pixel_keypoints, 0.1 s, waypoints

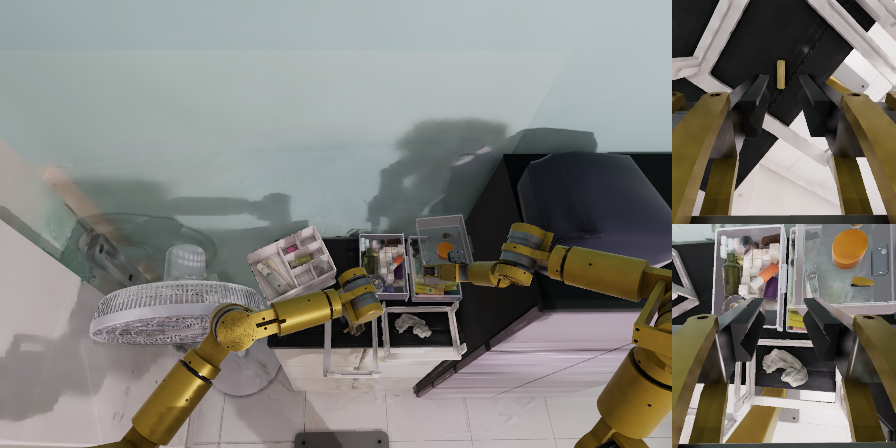R 266 129 1129, -17 9 98, 99 4 16, 34. L 38 300 1221, 0 49 87, 60 70 -39, 26. Camera 1273, 1 -50 -87

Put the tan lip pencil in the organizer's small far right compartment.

R615571500585570500606570501 L513637539516661538508646535
